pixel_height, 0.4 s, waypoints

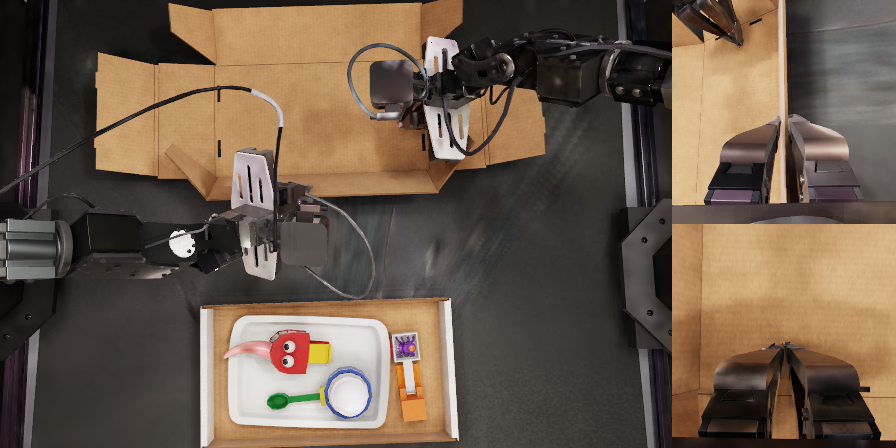R 95 701 223, -42 91 -1, -6 -2 100, 0. L -38 662 120, 53 74 41, 1 48 -88, 3. Camera 717, 0 99 12, 100 0 0

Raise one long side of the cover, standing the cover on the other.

R404123016500500500500 L306189058500498498497
